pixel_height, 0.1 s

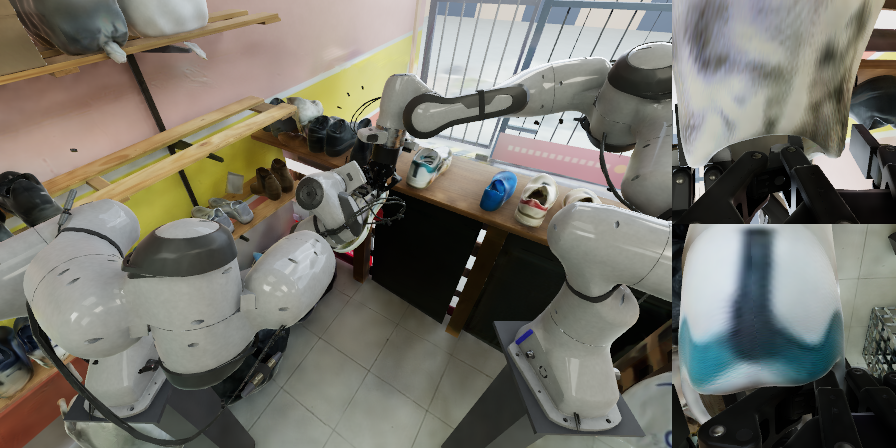R 103 577 753, -17 96 -23, 79 0 -61, 7. L 30 557 800, 30 49 82, -92 -10 39, 42. Camera 720, -3 67 74, 100 4 0

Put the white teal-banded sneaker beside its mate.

R376197143500500500494 L351184170499500500501
